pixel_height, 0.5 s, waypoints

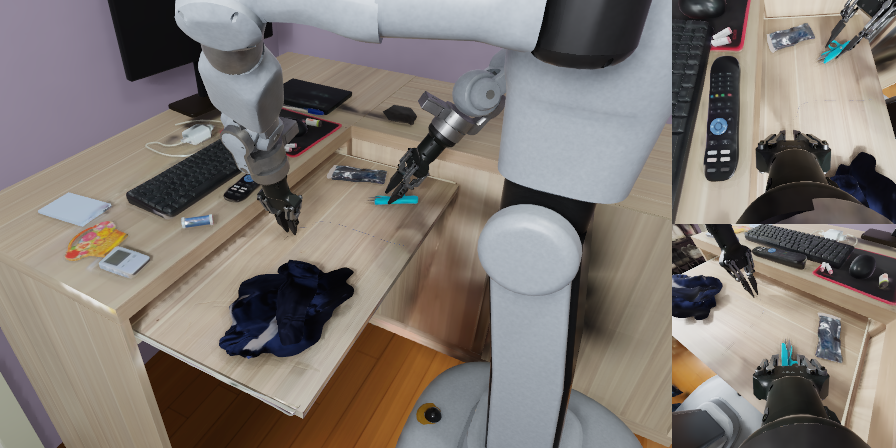R 123 650 1017, -57 82 -3, -6 -1 100, 42. L -96 656 891, 15 95 27, 86 1 -51, 18. Camera 668, 0 58 81, 100 0 0

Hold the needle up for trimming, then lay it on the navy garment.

R388199009499500500499 L291231010500500500499
